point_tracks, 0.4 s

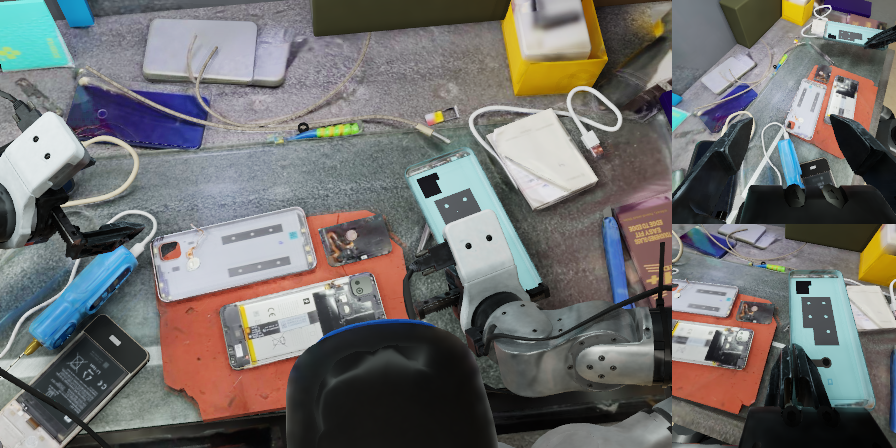R 113 44 867, -26 -34 90, 93 -34 14, 1. L -207 -26 812, 63 -14 76, 59 73 -35, 81. Camera 882, 0 -43 -90
0: (505.8, 324.4, 0.759)
1: (442.1, 273.2, 0.866)
2: (461.9, 265.6, 0.869)
10: (-14.3, 213.5, 0.721)
11: (136.7, 236.4, 0.794)
12: (81.4, 157.1, 0.830)

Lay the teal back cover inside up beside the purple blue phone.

0: (489.0, 300.2, 0.760)
1: (395.7, 280.5, 0.855)
2: (408.9, 266.1, 0.862)
10: (-14.2, 213.1, 0.721)
11: (137.2, 236.9, 0.794)
12: (81.4, 156.6, 0.830)
